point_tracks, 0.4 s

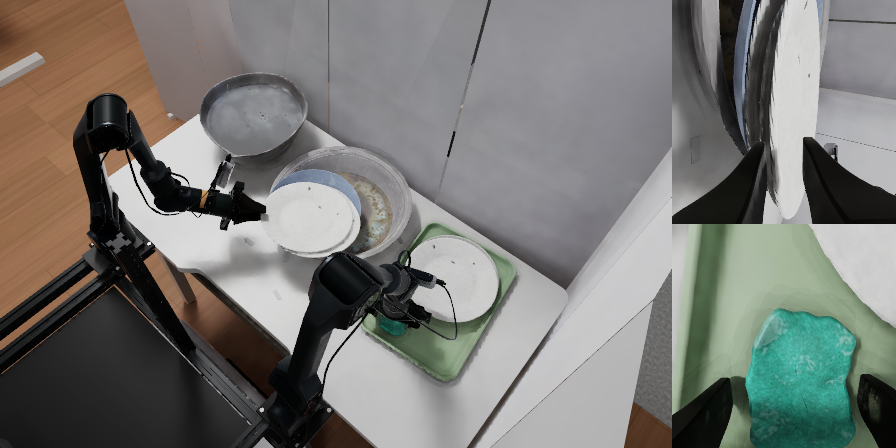R 137 222 1268, 3 48 88, 94 29 -19, 77. L -188 -30 1313, 92 17 36, 39 -60 -70, 21. Camera 1198, 0 -55 -83
0: (396.9, 299.1, 1.163)
1: (374.1, 310.6, 1.277)
2: (413.3, 323.7, 1.259)
10: (211.1, 202.7, 1.270)
11: (262.3, 206.7, 1.299)
12: (257.5, 217.0, 1.328)

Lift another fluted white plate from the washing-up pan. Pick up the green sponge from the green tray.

0: (397.4, 299.1, 1.164)
1: (375.0, 309.8, 1.280)
2: (414.5, 322.9, 1.260)
10: (215.5, 203.5, 1.272)
11: (266.4, 207.9, 1.302)
12: (261.5, 217.9, 1.330)
